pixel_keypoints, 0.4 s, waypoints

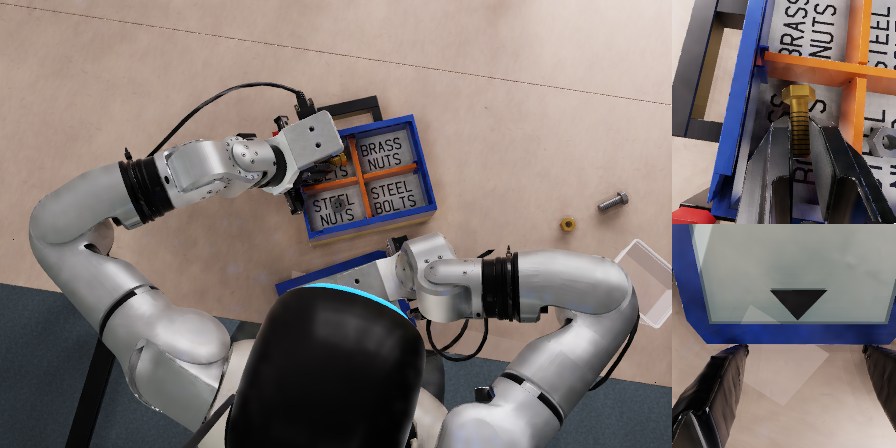R 91 77 908, -5 22 97, -31 -93 19, 67. L -11 -76 891, 61 -9 78, 37 91 -18, 10. Camera 920, 0 -18 -98

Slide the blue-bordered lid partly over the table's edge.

R567570497566639498541545497 L425414500494421501488400499
